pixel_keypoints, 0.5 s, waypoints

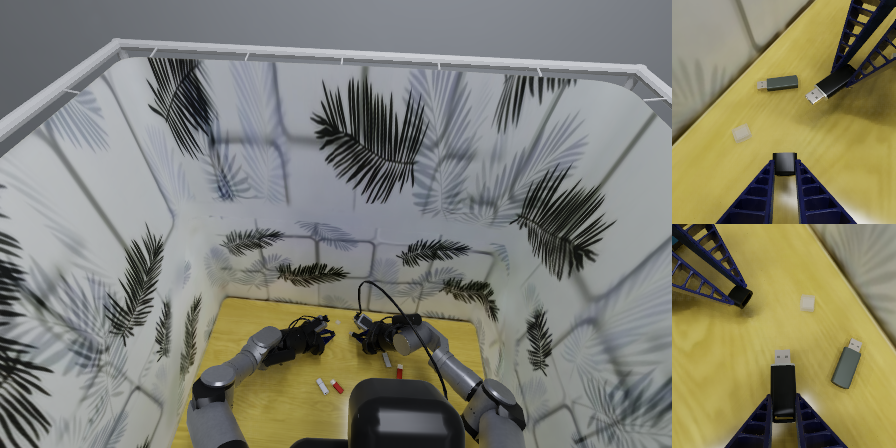R 85 409 1258, -59 22 78, 50 -66 56, 18. L -18 402 1266, 72 5 69, 46 71 -54, 18. Camera 1251, 2 -68 -73

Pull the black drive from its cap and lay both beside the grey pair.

R546677515524671524528666515 L478676509501666521498660513
